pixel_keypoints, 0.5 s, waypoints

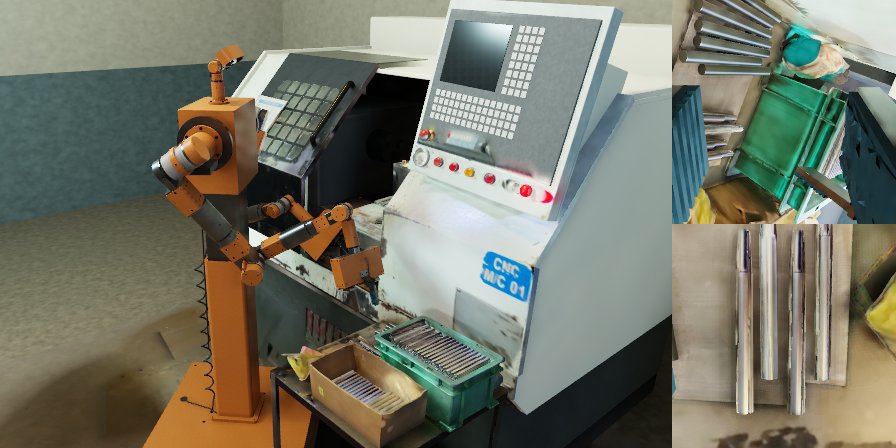R 90 241 1777, 22 97 8, -78 22 -59, 60. L 36 115 1982, 70 67 -26, 56 -73 -39, 35. Camera 1004, 0 -94 -34

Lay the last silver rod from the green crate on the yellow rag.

R521562499541612500519625497 L486515500516540499505562501
